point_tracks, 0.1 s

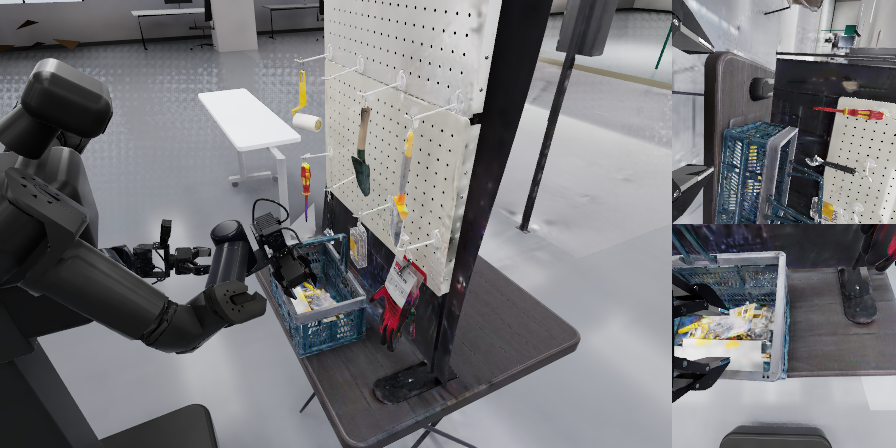R -87 167 1088, 32 74 60, -86 48 -14, 48. L -370 112 1302, 94 0 33, 31 37 -88, 107. Camera 889, 0 -85 -53
0: (284.5, 256.2, 1.016)
1: (314.0, 281.6, 1.093)
2: (291.0, 294.9, 1.083)
10: (175.4, 261.2, 1.262)
11: (218.0, 269.5, 1.247)
12: (215.6, 251.5, 1.358)

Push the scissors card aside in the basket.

0: (288.4, 254.2, 1.020)
1: (316.8, 279.9, 1.097)
2: (293.8, 292.8, 1.087)
